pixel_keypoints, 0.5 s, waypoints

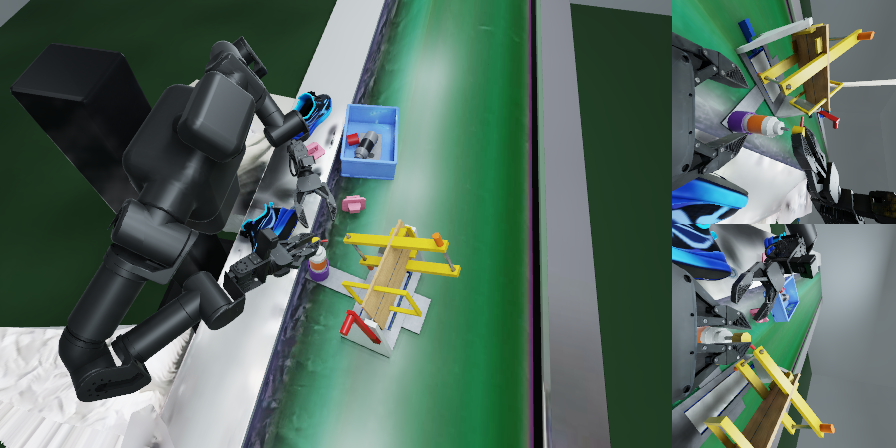R -60 52 1143, 69 -35 63, 67 63 -38, 23. L -48 1 1266, 30 95 -12, -94 27 -19, 80. Camera 1197, -1 -52 -86

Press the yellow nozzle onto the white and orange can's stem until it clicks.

R446553499477524496482531503 L473469495462529493496520487
